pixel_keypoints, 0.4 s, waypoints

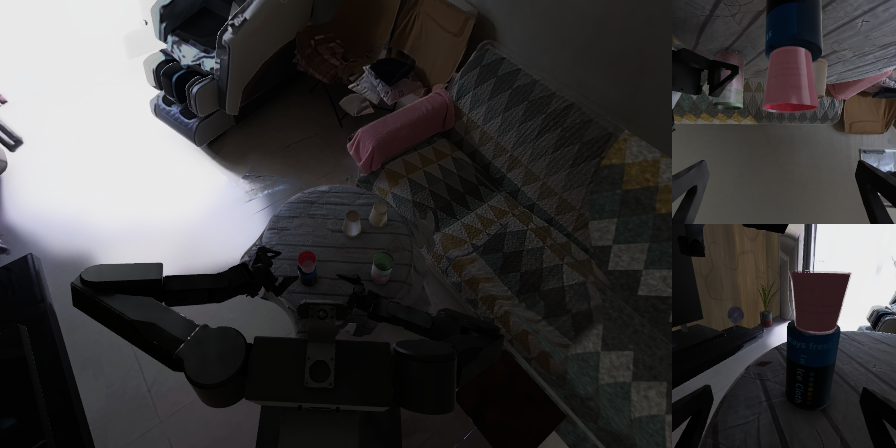R -8 219 1191, -91 -36 20, 41 -79 46, 99. L -154 131 1094, 68 -15 72, -59 -69 42, 99. Camera 1234, 0 -51 -86

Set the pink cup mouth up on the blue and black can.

R531620498491623498507573501 L418577500440541502462585499
